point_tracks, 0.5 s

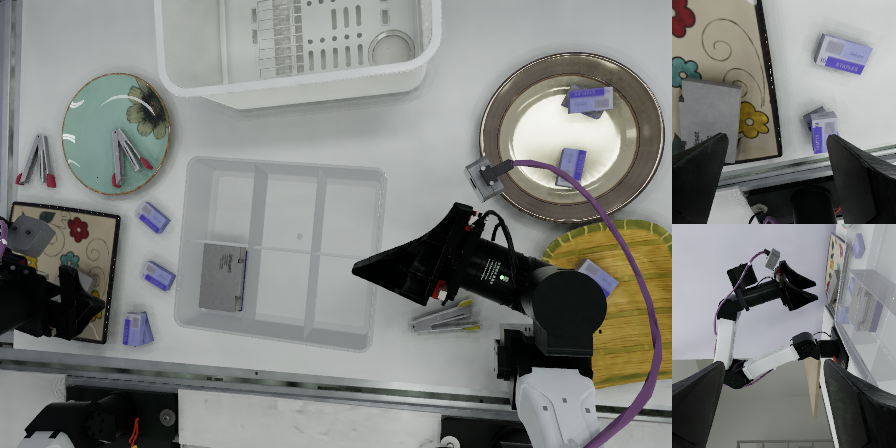R 43 39 519, -91 -37 20, 20 3 98, 79. L -381 103 697, 29 -30 91, 94 24 -23, 78. Camera 707, -20 -2 -98
0: (482.4, 304.6, 0.496)
1: (369.4, 262.1, 0.471)
2: (380.2, 258.2, 0.567)
10: (-3.5, 337.3, 0.588)
11: (101.8, 304.4, 0.686)
12: (46.9, 286.0, 0.708)

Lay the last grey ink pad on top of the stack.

0: (482.4, 304.6, 0.496)
1: (369.3, 262.2, 0.471)
2: (380.1, 258.3, 0.568)
10: (-32.5, 336.4, 0.629)
11: (74.8, 317.2, 0.725)
12: (25.5, 287.0, 0.750)
